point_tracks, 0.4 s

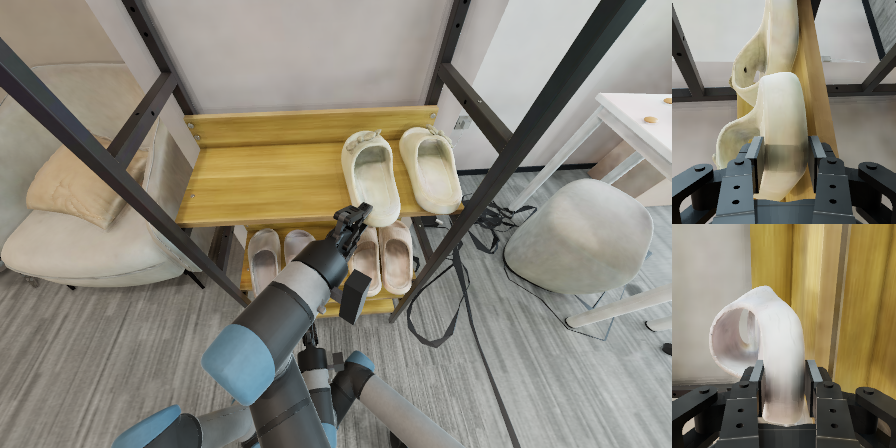R -80 252 704, -15 -75 64, 3 64 76, 25. L 46 -9 436, 54 -57 62, -7 70 71, 29. Camera 1246, 0 -57 -82
0: (312.0, 356.9, 0.627)
1: (307.3, 308.2, 0.687)
2: (309.1, 314.0, 0.721)
10: (323.6, 264.0, 0.362)
11: (359.7, 228.1, 0.454)
12: (363.7, 208.5, 0.419)

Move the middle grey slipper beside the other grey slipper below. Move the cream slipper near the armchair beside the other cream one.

0: (310.0, 339.5, 0.657)
1: (306.8, 297.6, 0.736)
2: (307.6, 301.0, 0.750)
10: (334.5, 261.3, 0.379)
11: (368.3, 222.8, 0.462)
12: (370.1, 215.0, 0.448)
